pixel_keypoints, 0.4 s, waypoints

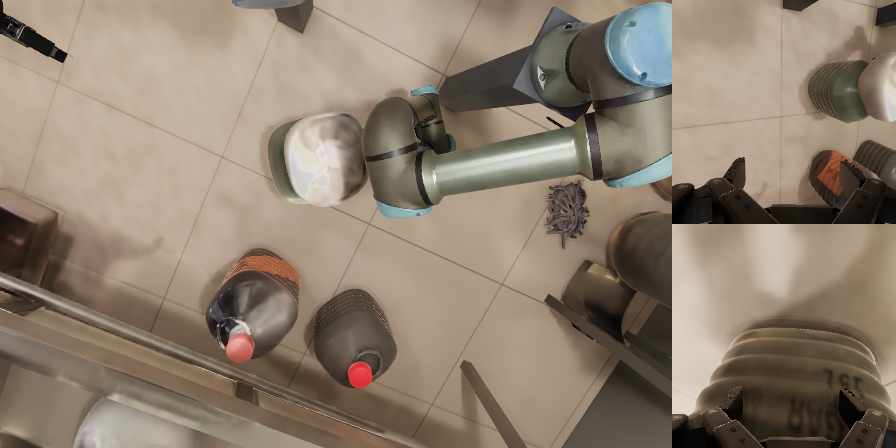R 57 -241 1376, -60 -21 77, 15 92 37, 87. L -563 -341 813, 25 12 96, 84 46 -28, 87. Camera 1531, 5 22 -97

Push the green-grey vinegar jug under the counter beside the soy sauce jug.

R540397499513367496517419499 L153186500235257499198228501
